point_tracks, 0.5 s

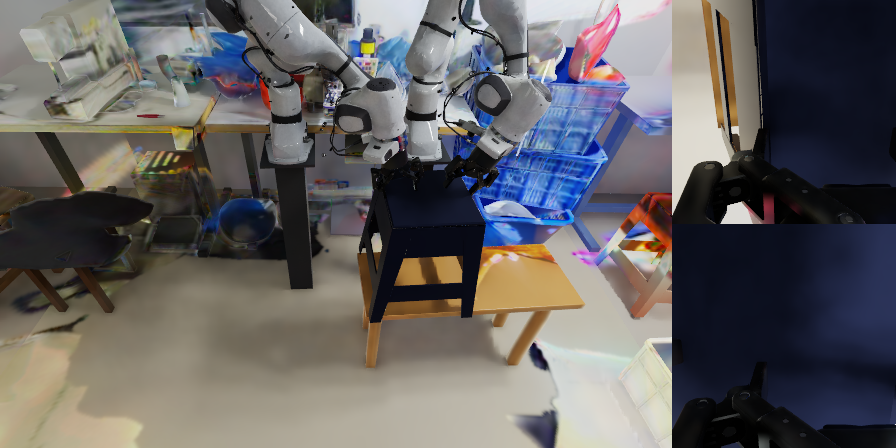R 362 -101 1114, -37 65 67, 93 21 31, 88. L 192 -91 1111, 26 70 67, 96 -23 -13, 88. Camera 750, 0 -74 -67
0: (482.5, 159.8, 1.035)
1: (442.0, 185.9, 1.098)
2: (471.7, 194.6, 1.131)
10: (394.3, 160.6, 1.031)
11: (418.4, 189.0, 1.104)
12: (382.7, 197.6, 1.118)

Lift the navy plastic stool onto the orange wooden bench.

0: (480.7, 160.0, 1.037)
1: (439.9, 185.6, 1.099)
2: (469.4, 194.7, 1.133)
10: (395.2, 159.7, 1.032)
11: (420.4, 187.5, 1.103)
12: (384.9, 197.1, 1.119)
